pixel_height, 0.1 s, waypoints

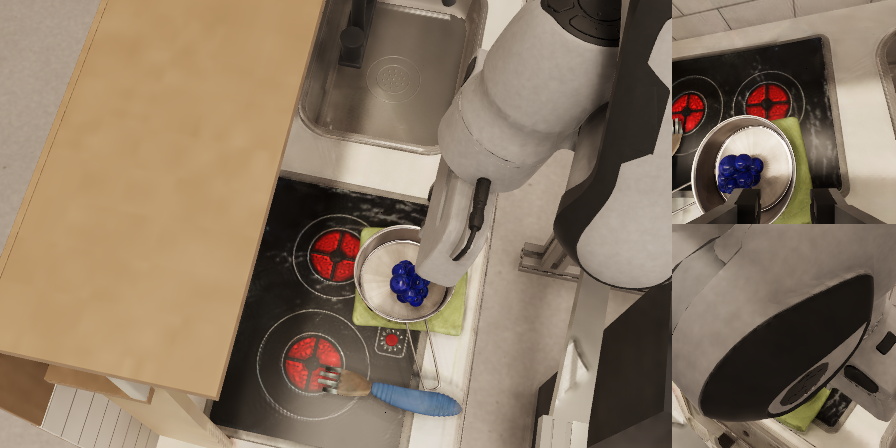R 94 724 313, -28 95 -10, 25 18 95, 28. Camera 808, 0 92 38, 100 0 0

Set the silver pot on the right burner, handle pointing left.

R433207084501499500501
